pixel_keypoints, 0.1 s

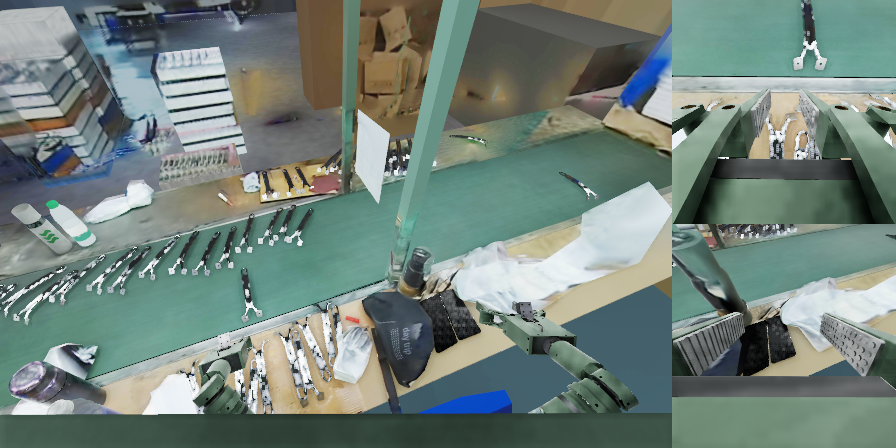R 430 218 785, 2 -10 99, 100 1 -1, 85. L -296 349 853, -20 15 97, 94 -26 23, 36. Base. Camera 938, 0 -68 -73

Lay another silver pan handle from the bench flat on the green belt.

R685649500638620500677620500 L393721468410691475387704471 B500500500
